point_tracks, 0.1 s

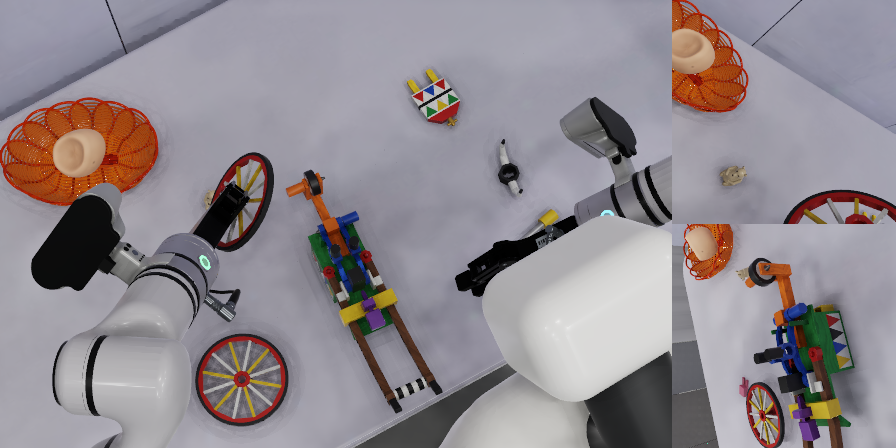R 148 63 1138, -77 43 47, 60 23 77, 25. L -107 -22 1045, 16 -40 90, 61 -68 -40, 18. Camera 1205, 0 -33 -94
0: (573.0, 235.9, 1.081)
1: (464.1, 279.4, 1.121)
2: (485.0, 287.1, 1.155)
10: (193.1, 253.5, 0.936)
11: (238.3, 188.4, 1.037)
12: (216.1, 215.4, 1.053)

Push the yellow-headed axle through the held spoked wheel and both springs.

0: (572.9, 235.9, 1.081)
1: (463.8, 279.4, 1.121)
2: (485.0, 287.1, 1.156)
10: (211.9, 231.9, 0.922)
11: (257.1, 185.5, 1.030)
12: (249.5, 203.1, 1.037)
